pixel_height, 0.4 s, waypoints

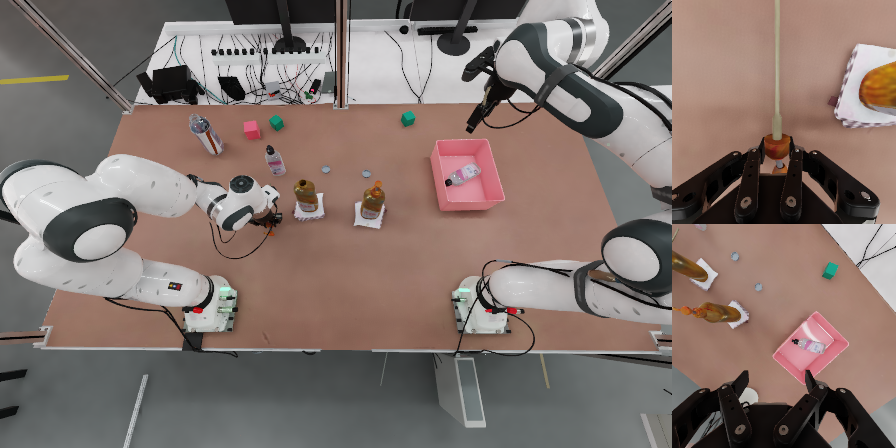R 424 617 564, 2 100 -3, 71 1 71, 89. L -297 1011 384, -1 100 1, 100 1 9, 38. Camera 1051, -1 93 36, 100 1 0

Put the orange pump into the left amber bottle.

R442138413501440502500 L269207149468454489462
